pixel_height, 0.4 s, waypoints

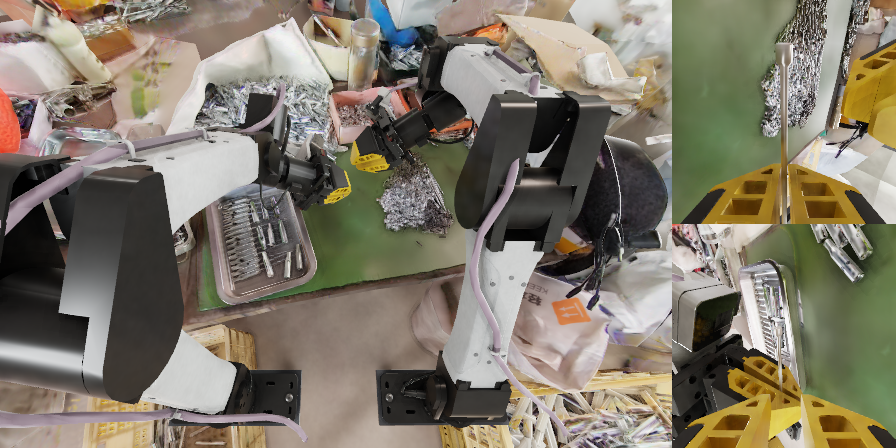R 46 426 340, -81 55 -19, 55 83 6, 15. L 17 451 293, 80 59 14, 56 -81 18, 2. Camera 550, 0 90 44, 100 0 0

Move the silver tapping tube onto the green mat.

R447182103516506444526 L254197101494492533498
